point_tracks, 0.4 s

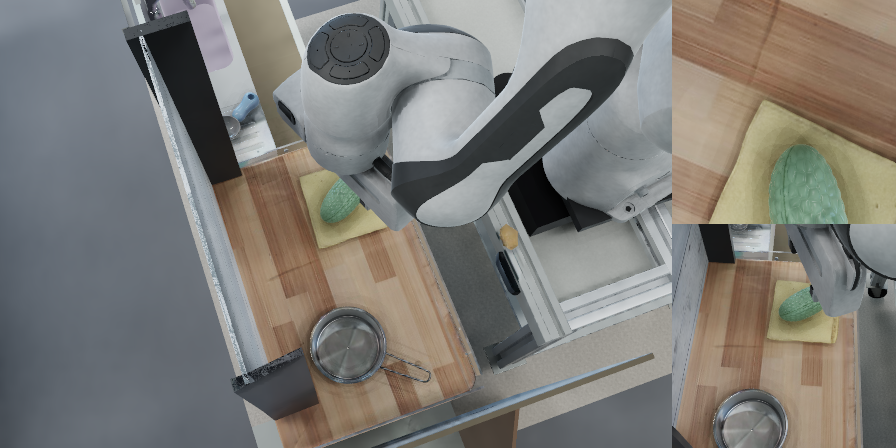R 13 -56 898, 1 33 95, -67 -70 25, 64. Camera 980, 0 -30 -95
0: (347.5, 133.1, 0.784)
1: (370.7, 201.4, 0.888)
2: (323.5, 153.5, 0.908)

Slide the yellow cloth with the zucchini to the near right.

0: (373.2, 112.5, 0.745)
1: (391.8, 185.2, 0.850)
2: (344.8, 132.2, 0.869)
